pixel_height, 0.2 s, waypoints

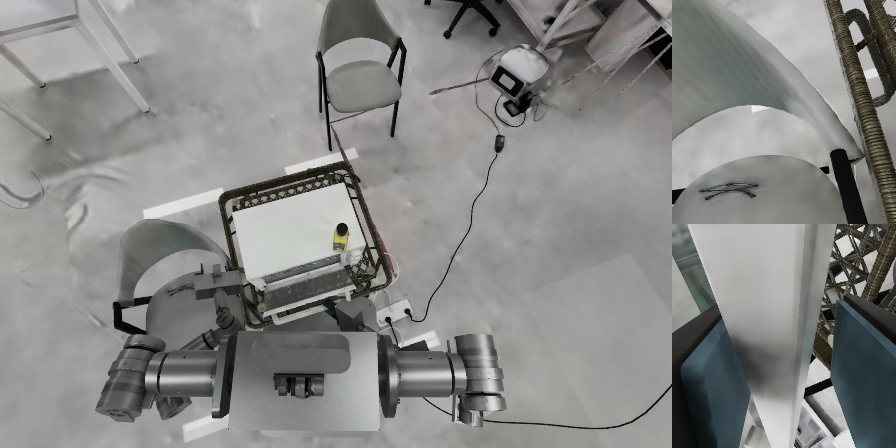R -4 1214 128, -70 49 52, 17 82 -54, 26. L -437 1232 276, -38 59 71, 91 35 20, 82. Camera 1412, 2 94 34, 100 -2 0

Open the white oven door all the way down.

R330309187501500500499 L216269180503502500500
